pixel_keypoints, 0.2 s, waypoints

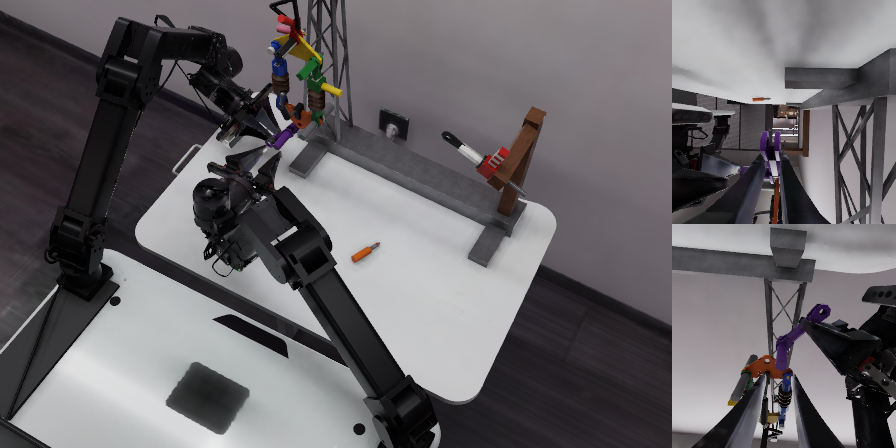R -122 -129 1416, 52 -70 48, -85 -38 37, 28. L -117 -169 1497, 76 65 7, 53 -68 50, 15. Camera 1233, 0 -57 -82

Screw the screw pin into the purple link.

R395465502442404503424392502 L393310500443366498437376503
